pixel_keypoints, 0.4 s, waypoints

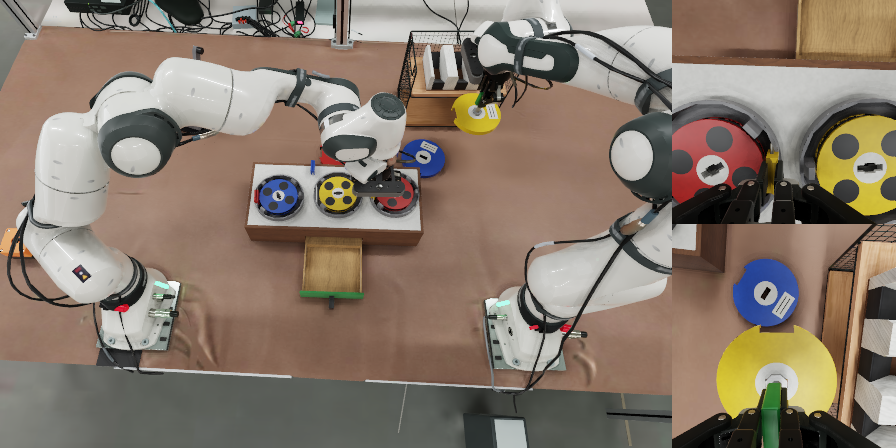R 407 -341 1116, -1 40 92, -10 -91 39, 14. L 103 -94 1109, -1 40 92, -100 0 -1, 11. Camera 1116, 1 -40 -92

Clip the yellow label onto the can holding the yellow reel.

R661270500645322502645314498 L541399453532437458539437458
